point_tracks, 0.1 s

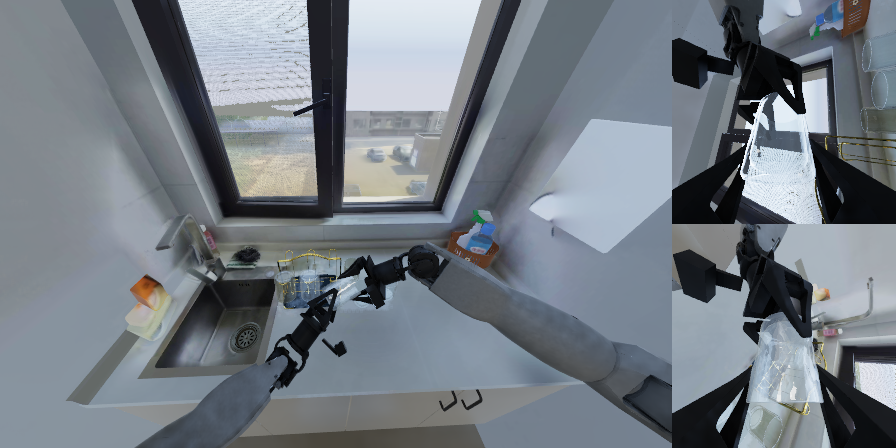R 33 176 527, -85 42 32, -47 -88 -9, 68. L -3 196 519, 62 -72 31, 7 45 89, 68. Base. Camera 674, 0 -82 -58
0: (388.1, 272.3, 0.489)
1: (355.1, 300.0, 0.531)
2: (340.7, 273.4, 0.523)
10: (305.6, 334.1, 0.481)
11: (336.1, 296.8, 0.558)
12: (333.5, 293.0, 0.480)
base: (0.000, 0.000, 0.000)

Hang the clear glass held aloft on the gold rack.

0: (388.2, 271.4, 0.488)
1: (356.7, 302.3, 0.532)
2: (338.9, 268.8, 0.522)
10: (306.0, 335.1, 0.484)
11: (336.2, 298.0, 0.557)
12: (334.2, 294.4, 0.489)
